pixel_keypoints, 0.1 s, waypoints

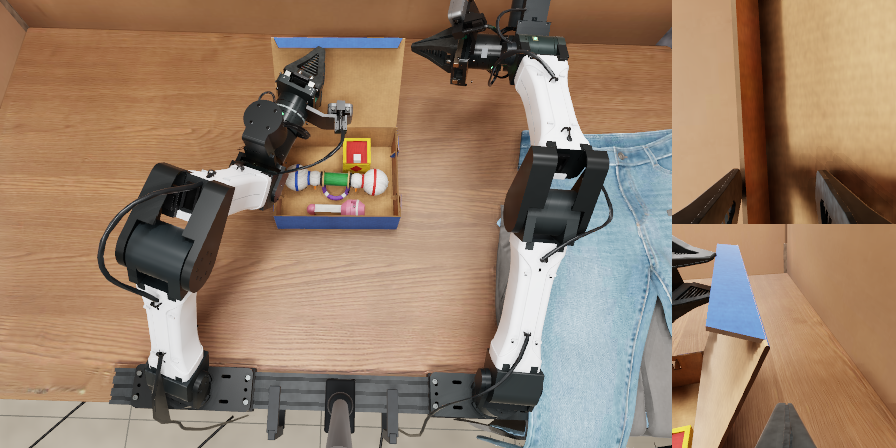R 144 -306 850, -95 -16 25, 24 -91 34, 0. L -30 -279 830, 42 -88 20, -6 20 98, 35. Camera 910, 0 -33 -94

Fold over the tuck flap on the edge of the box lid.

R653245500581244500583231500 L448346483481267480479240472
